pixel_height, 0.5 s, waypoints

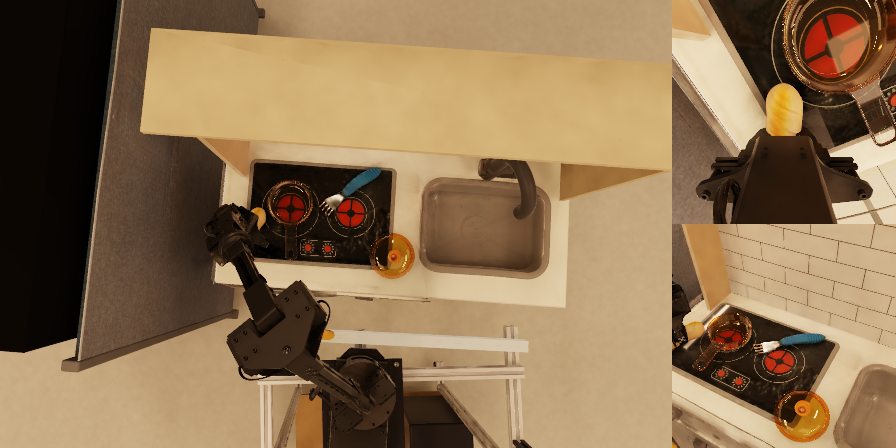R -168 885 56, 0 100 -1, 86 -1 -50, 24. Camera 914, -1 100 8, 100 1 0

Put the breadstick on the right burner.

R243230053500500500493
